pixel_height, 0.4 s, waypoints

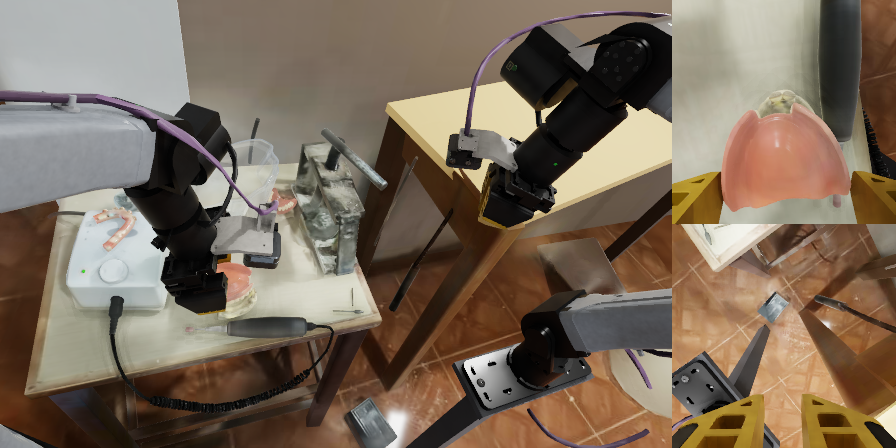R 262 358 370, -20 98 6, 26 0 97, 15. L -81 472 300, 31 95 2, 9 -1 -100, 60. Camera 549, 12 74 66, 99 -16 0

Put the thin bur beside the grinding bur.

R489208201501500504499 L227281073500503497497
